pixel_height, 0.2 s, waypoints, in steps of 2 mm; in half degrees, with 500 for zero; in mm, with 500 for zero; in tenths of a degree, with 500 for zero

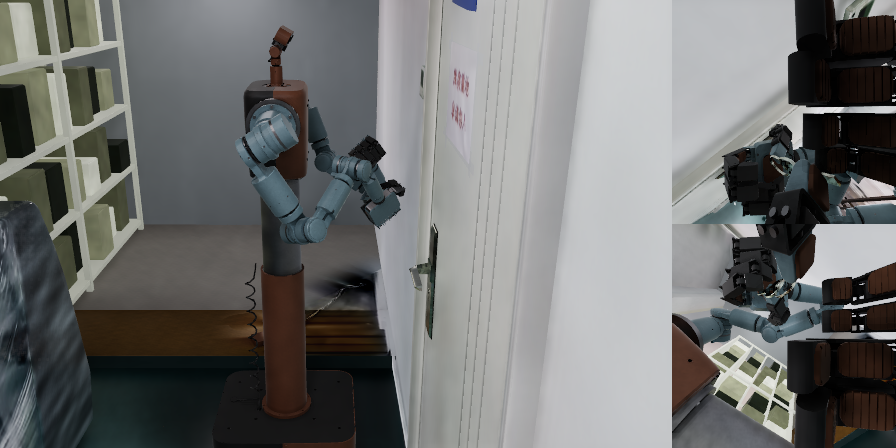R 147 640 2068, -41 -35 84, 0 -92 -38, 25, tips -72 -77 104, -74 -110 111, -51 -122 109, -14 -81 61, 5 -92 52. L 116 573 2135, 49 34 -80, -8 -90 -43, 0, tips -71 87 94, -67 100 99, -38 89 78, -12 82 61, 8 92 53. Base. Camera 1792, 0 34 94, 100 0 0

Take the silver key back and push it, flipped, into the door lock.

R379196572498500504502t500500500i500500500m500501500r500500500l500500500 L366170608506504492500i500500500r500500500l500500500 B500500500
